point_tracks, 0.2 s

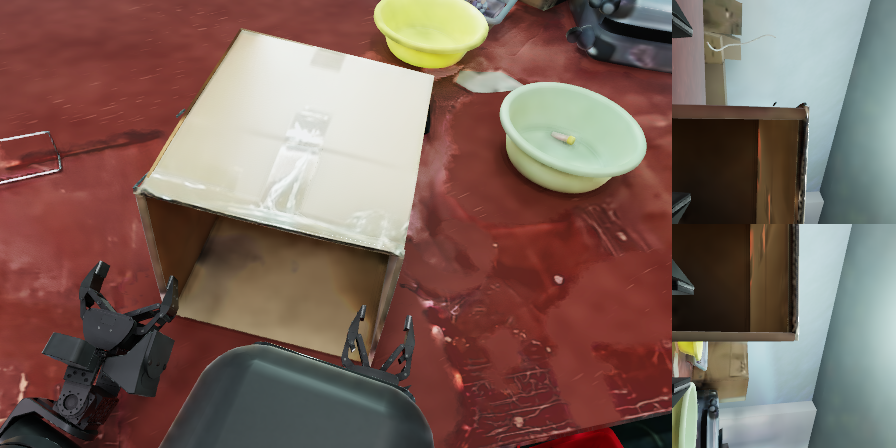R 74 139 821, 24 -91 33, 97 23 -6, 60. L -300 60 846, 23 -91 34, 97 21 -9, 105. Camera 910, 9 -65 -76
0: (367.8, 397.4, 0.782)
1: (359.4, 309.7, 0.823)
2: (411.5, 322.7, 0.818)
10: (113.8, 338.9, 0.805)
11: (180.3, 271.3, 0.840)
12: (104.6, 254.1, 0.851)

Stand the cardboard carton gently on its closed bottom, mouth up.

0: (368.7, 394.6, 0.784)
1: (364.5, 308.5, 0.825)
2: (406.7, 318.6, 0.822)
10: (115.5, 336.2, 0.809)
11: (171.3, 266.8, 0.845)
12: (116.3, 254.2, 0.854)
